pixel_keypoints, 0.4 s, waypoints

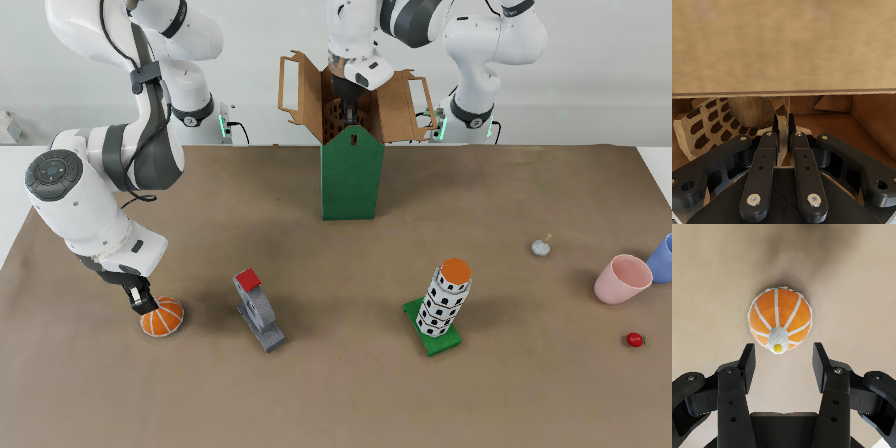R -350 133 833, -1 57 82, 48 72 -50, 51. L 28 -215 1031, 0 58 82, 1 82 -58, 10. Camera 878, 2 -58 -81

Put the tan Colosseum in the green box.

R288559500308586498318628502 L511321547511385546511376540
